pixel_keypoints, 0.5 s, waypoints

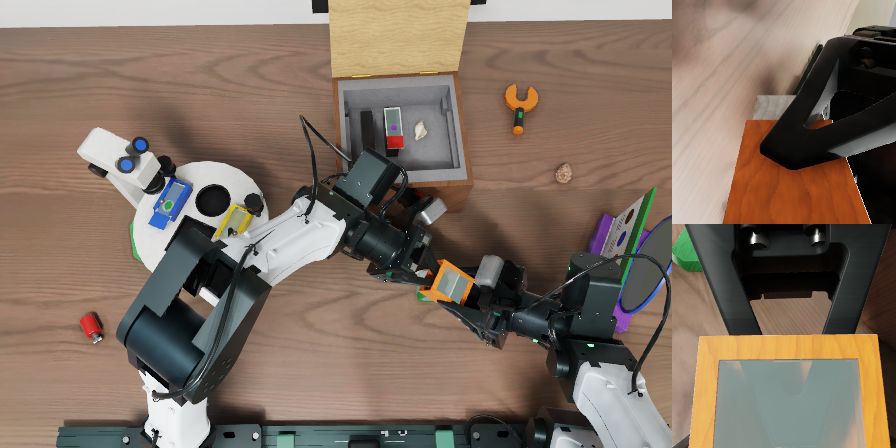R 165 91 812, -84 -27 47, 45 -84 31, 50. L 147 80 814, 82 51 27, 39 -13 -91, 0. Camera 914, -2 -35 -94

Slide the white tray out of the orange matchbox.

R700640500607625501624567499 L530504481603565481596566482
